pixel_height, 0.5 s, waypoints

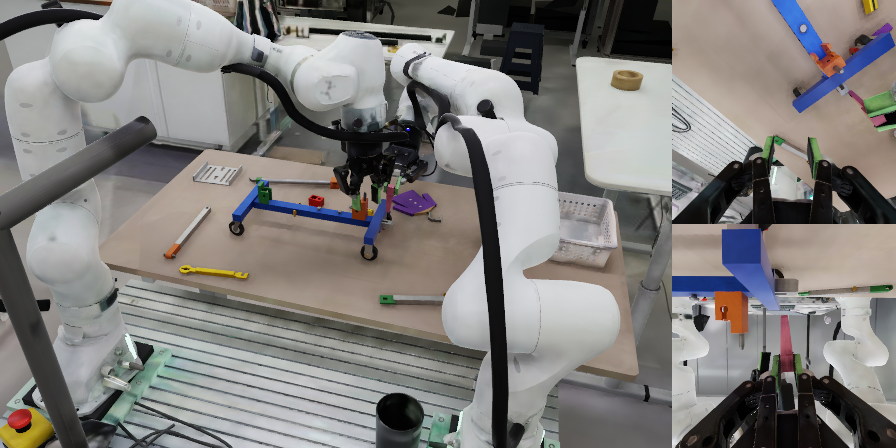R 126 677 1171, -29 37 -88, 96 9 -28, 16. L 64 660 1081, 5 100 -7, 86 -1 52, 40. Camera 829, 0 55 83, 100 0 0

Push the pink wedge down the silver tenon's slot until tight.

R390190143498500500484 L366201169500500500499
